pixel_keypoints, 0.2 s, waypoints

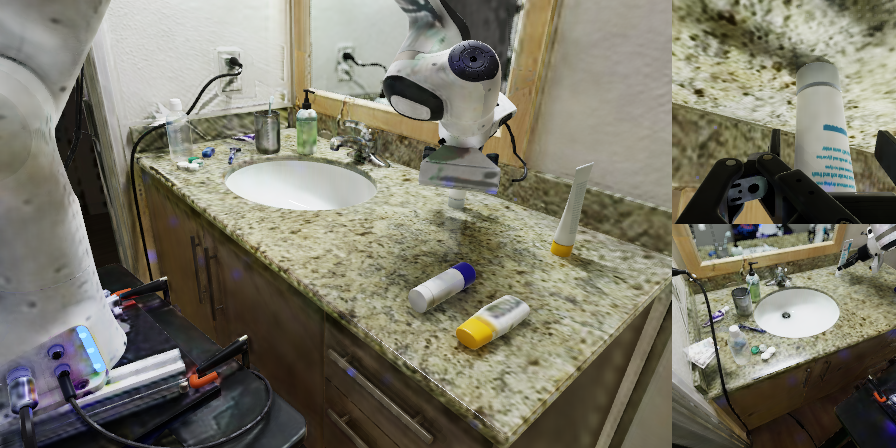R 256 -95 925, 19 35 91, -95 -15 26, 70. Camera 373, 2 -90 -43

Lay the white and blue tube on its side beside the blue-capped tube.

R627390507634434512610430500
